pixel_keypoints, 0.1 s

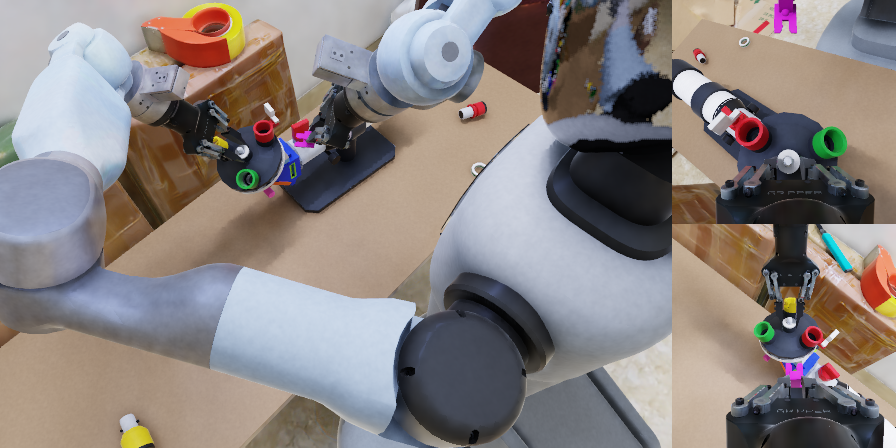R -38 -134 817, -43 13 89, 17 -96 22, 13. L -164 -125 938, 53 28 80, -18 96 -22, 26. Camera 1415, 0 -51 -86

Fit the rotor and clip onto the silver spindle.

R501333508466378509468360505 L356349500406402503408385497
